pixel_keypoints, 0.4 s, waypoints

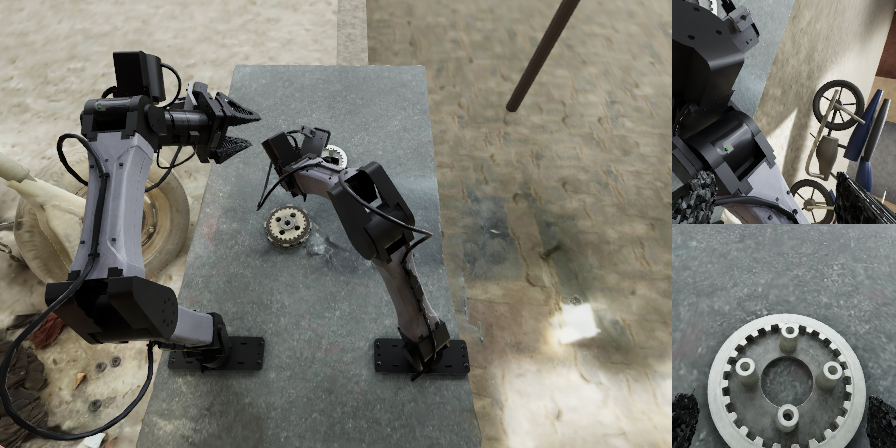R -41 -173 985, 30 -39 87, 93 30 -19, 84. L -159 -170 673, 73 -14 67, 44 -65 -61, 59. Camera 842, 0 -47 -88

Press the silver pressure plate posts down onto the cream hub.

R472416529470390526508407526 L347357500420335503408384498
